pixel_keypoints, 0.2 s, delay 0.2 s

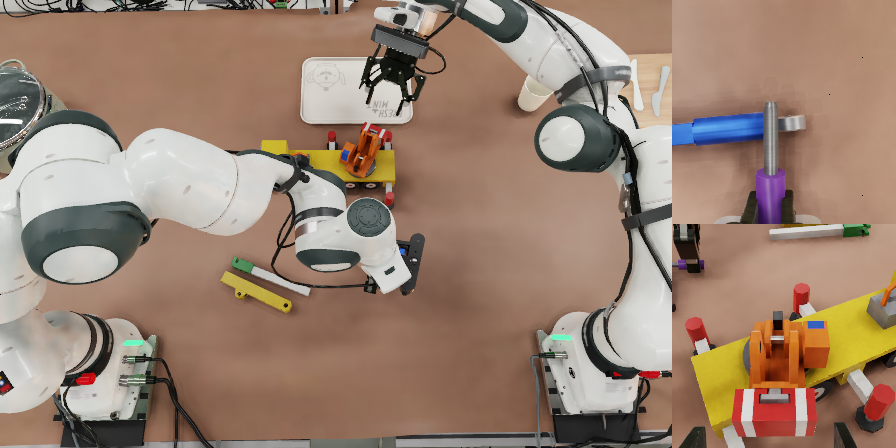R 111 -276 1052, -30 86 42, -91 -39 15, 74. L 98 117 1038, 13 37 92, -26 91 -33, 16. Camera 1033, -1 -35 -94

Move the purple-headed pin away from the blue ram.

R565252499566339498526317499 L540541447541573455543560450
